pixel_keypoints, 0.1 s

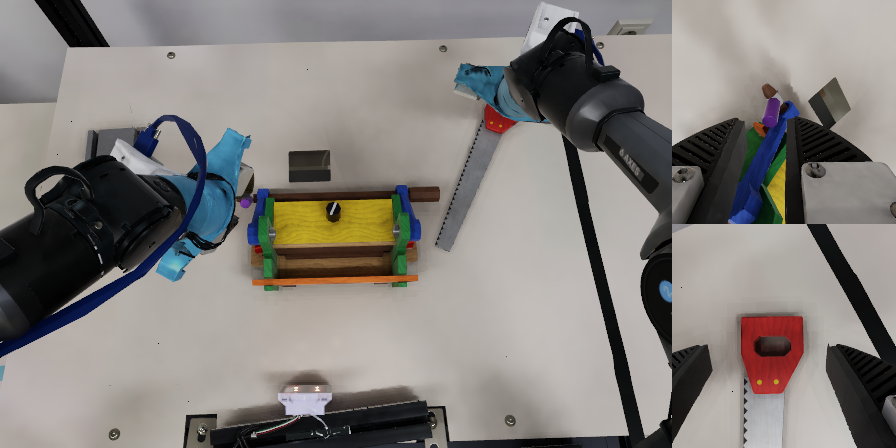R 247 -173 669, 20 -16 97, 92 37 -13, 81. L -121 -25 565, 12 -8 99, 48 -87 -13, 27. Camera 619, 0 -34 -94

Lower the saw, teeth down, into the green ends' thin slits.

R684308531639305525701338526 L359476500410441499391497500
